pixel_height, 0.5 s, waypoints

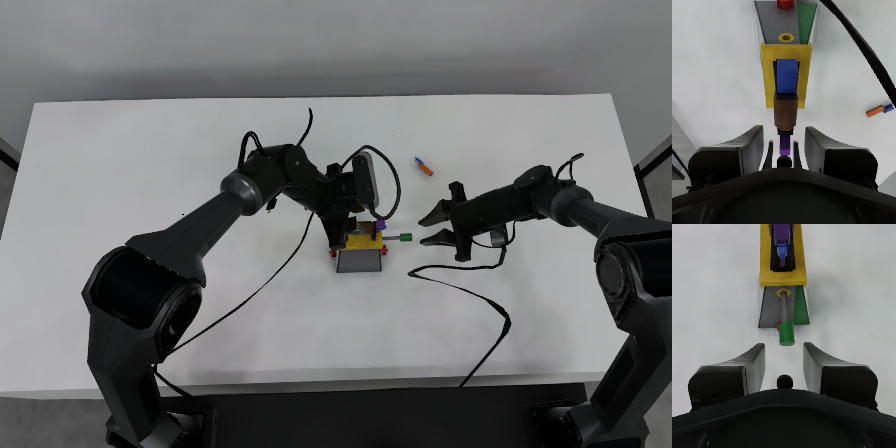R 154 837 324, -67 74 0, 1 1 100, 31. L 22 766 321, 50 87 1, -3 1 100, 35. Camera 954, -2 93 38, 100 2 0

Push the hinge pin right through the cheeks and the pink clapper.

R426233116501498500499 L358219188500500500501
